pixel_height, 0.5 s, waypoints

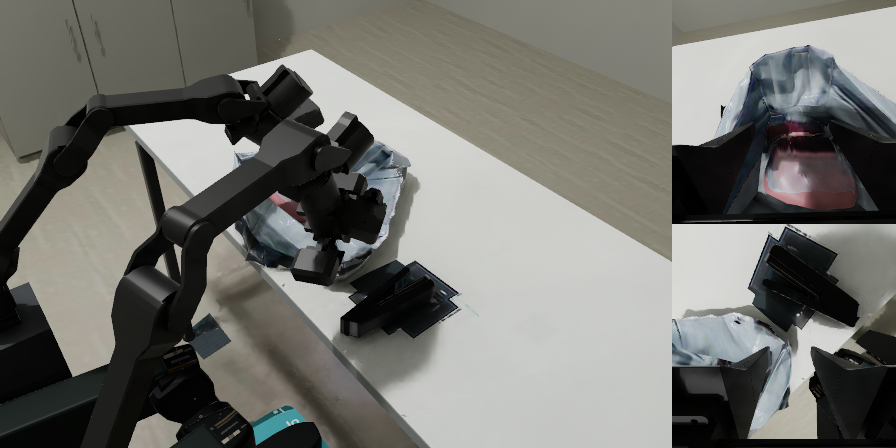R 5 641 706, 21 95 25, -30 30 -90, 47. L -44 637 951, 50 73 47, 58 12 -81, 86. Camera 742, 0 64 77, 100 0 0

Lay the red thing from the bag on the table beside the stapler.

R323240107518546518499 L313161105500500500500
